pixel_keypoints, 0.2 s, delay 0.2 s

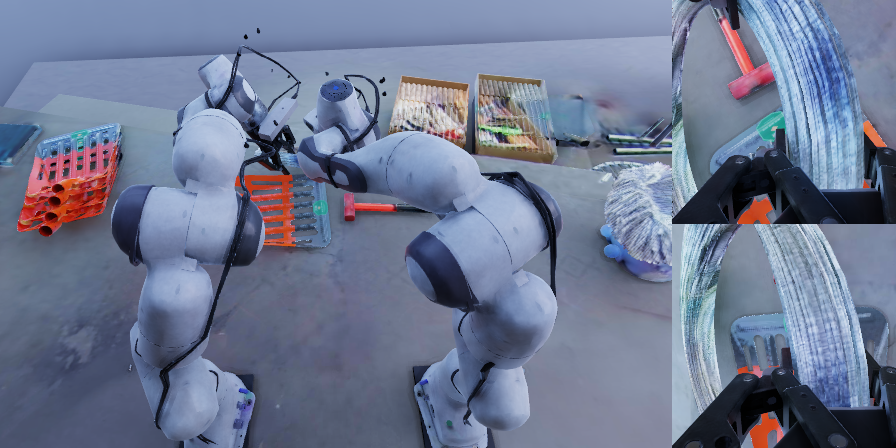R -1 -157 1093, 0 34 94, -3 94 -34, 51. L -132 -172 1097, 48 58 65, -44 81 -39, 52. Camera 1093, -2 -56 -83

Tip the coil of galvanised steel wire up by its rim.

R501364506502395497501409508 L433334499456387504461376489
